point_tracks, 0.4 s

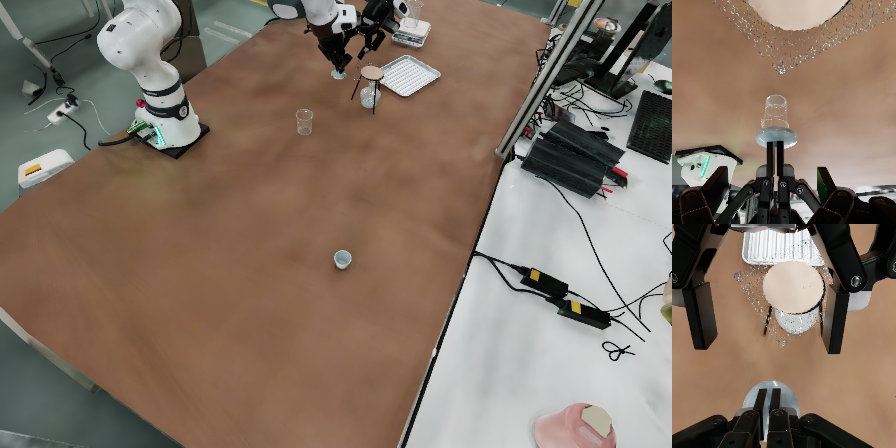R 13 -512 1192, 22 28 93, 72 59 -35, 7. L 48 -560 1177, -56 79 25, 70 61 -37, 76. Camera 869, 7 -57 -82
0: (331.3, 41.4, 1.080)
1: (337.0, 66.9, 1.197)
2: (342.9, 70.5, 1.187)
10: (372.3, 17.8, 1.147)
11: (361.5, 58.7, 1.159)
12: (340.3, 45.8, 1.194)

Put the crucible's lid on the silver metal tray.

0: (333.1, 36.6, 1.073)
1: (339.6, 63.5, 1.188)
2: (344.0, 66.3, 1.181)
10: (372.6, 18.2, 1.146)
11: (362.1, 59.1, 1.158)
12: (340.7, 46.4, 1.193)
